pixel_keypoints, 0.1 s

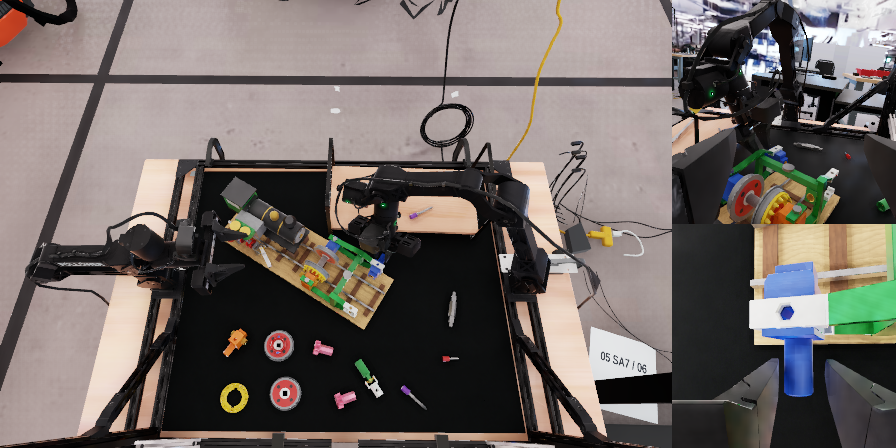R 116 84 1033, -1 80 59, -82 -35 46, 24. L -204 55 864, 99 -7 -9, 2 87 -50, 68. Camera 1043, -1 -41 -91

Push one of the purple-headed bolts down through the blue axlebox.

R549487493551549495540540492 L352538480406549497407517476
